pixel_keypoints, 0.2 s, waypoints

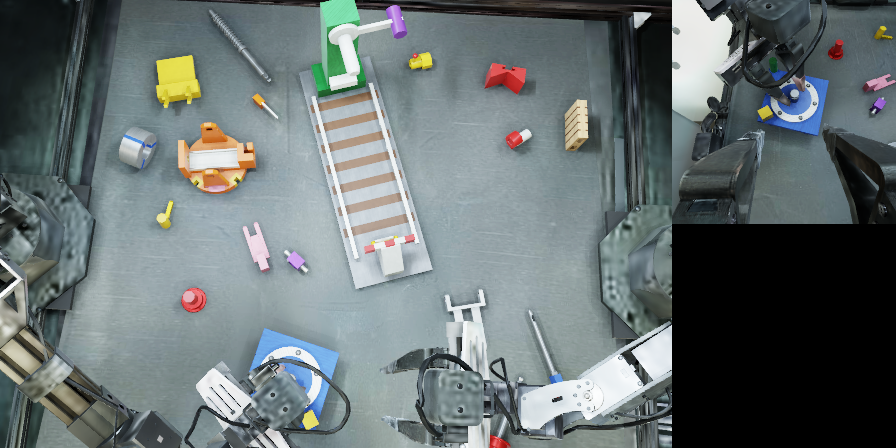R 60 189 724, -83 11 54, 2 -97 23, 44. L -63 206 856, 45 -32 83, -68 -73 9, 29. Camera 948, 1 -25 -97

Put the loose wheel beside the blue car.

R662752516560783520563712523 L388834471430724474458772474
